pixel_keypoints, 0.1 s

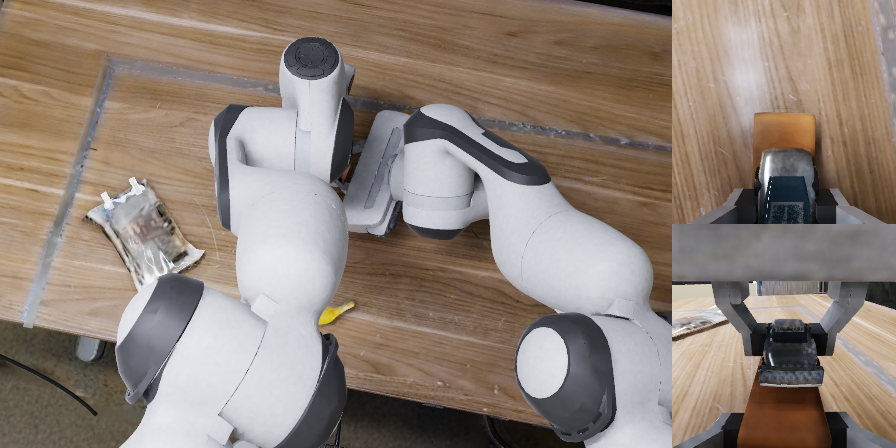R 8 -92 1333, -85 -17 49, 34 -89 29, 39. L -30 -119 1305, 0 31 95, 35 -89 29, 27. Camera 1285, 0 -30 -95

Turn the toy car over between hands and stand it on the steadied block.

R573432503504425507508409499 L480337505485379502480395508
